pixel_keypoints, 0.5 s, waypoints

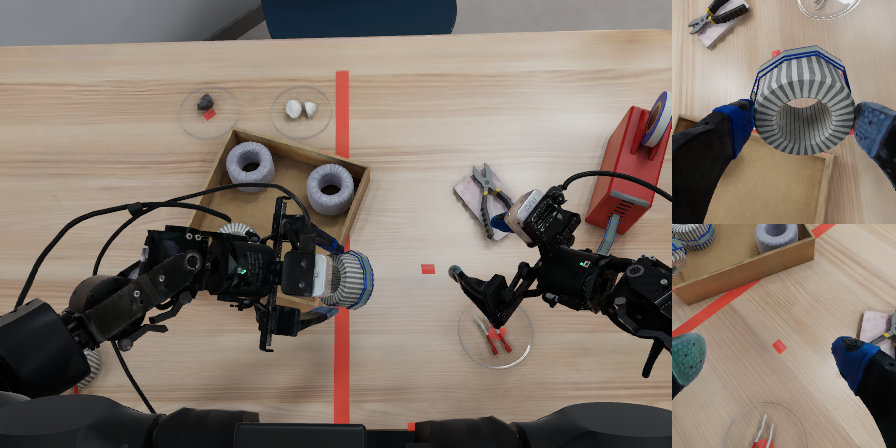R 162 27 777, -68 -22 70, 63 -66 40, 80. L -2 64 771, 78 14 61, -10 99 -10, 62. Camera 865, -3 -39 -92

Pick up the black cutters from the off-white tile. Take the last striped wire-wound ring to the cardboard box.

R736551532629529550685466534 L418516480481589511481506521
